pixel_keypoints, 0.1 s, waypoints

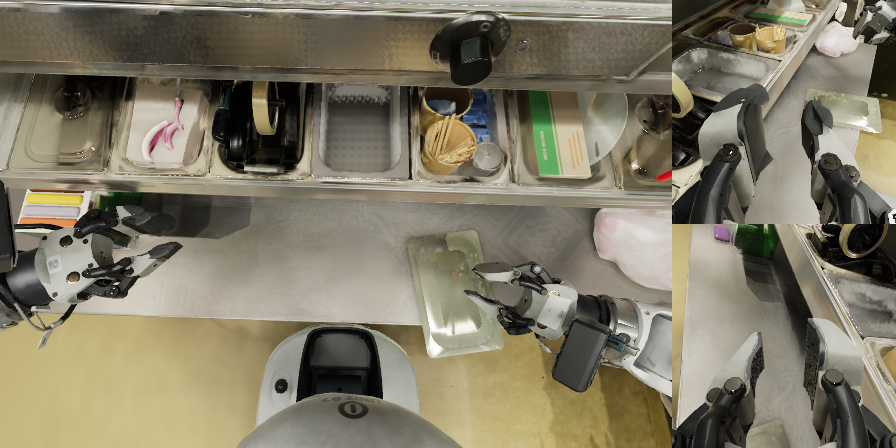R 188 80 446, -94 -29 18, 27 -95 -17, 28. L -185 11 359, 93 -33 15, 36 90 -24, 21. Camera 762, 0 -26 -97

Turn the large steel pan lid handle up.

R745619547652574555668536550 L217574501337545499327487501
